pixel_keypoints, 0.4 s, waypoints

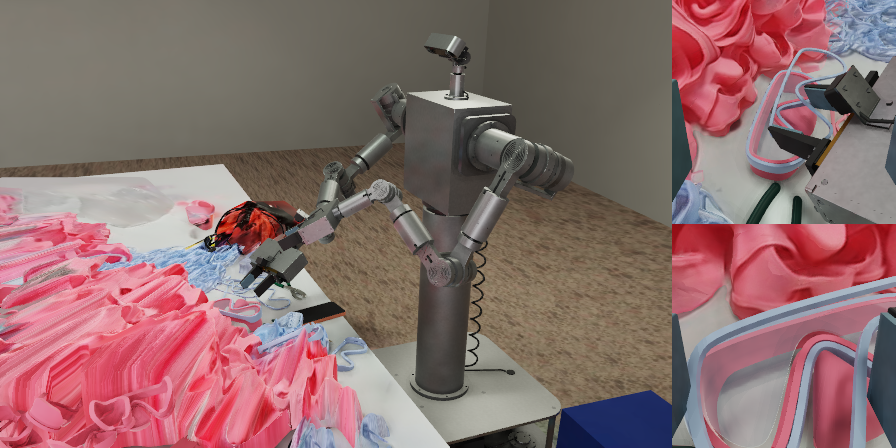R -230 173 1803, -63 67 -39, -69 -25 68, 54. L -124 40 1714, -84 44 33, 19 -33 92, 59. Camera 883, 0 -94 -34

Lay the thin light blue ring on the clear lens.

R447556491425607492410595490 L491492500457513502449530498
